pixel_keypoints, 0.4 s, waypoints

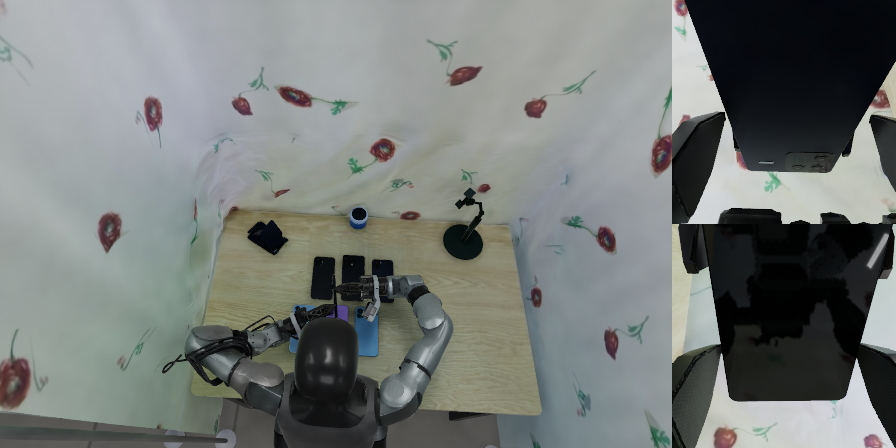R 4 174 1069, -100 5 -5, 4 -22 -97, 73. L -12 221 1060, 90 -41 13, -3 24 97, 81. Camera 1206, 1 -48 -87

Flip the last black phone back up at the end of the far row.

R546593500501598482502596520 L454653500495624482496623519
